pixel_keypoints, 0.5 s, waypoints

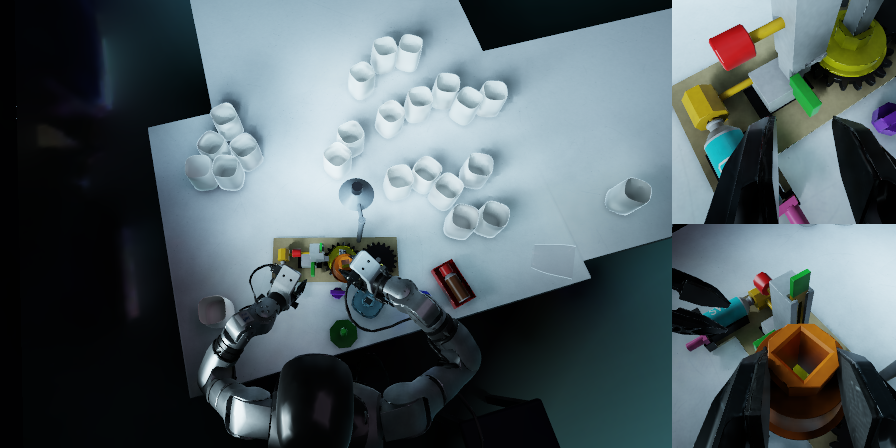R 27 98 998, -69 -31 66, 59 -76 26, 34. L -95 139 1069, 41 -41 81, 84 51 -18, 30. Camera 1150, 0 -33 -94

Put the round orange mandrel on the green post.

R559617489512623475512611468 L438620500470587501456574499
